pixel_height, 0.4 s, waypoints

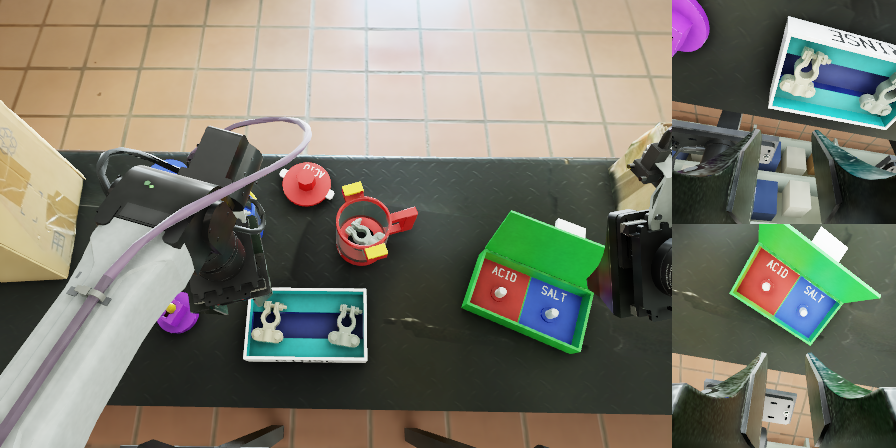R 302 466 126, -9 86 51, 98 0 18, 31. L -125 564 123, -2 100 7, 97 1 23, 41. Camera 702, 0 93 38, 100 0 0

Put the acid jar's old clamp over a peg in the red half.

R611277236500499500499 L269307072492541499499
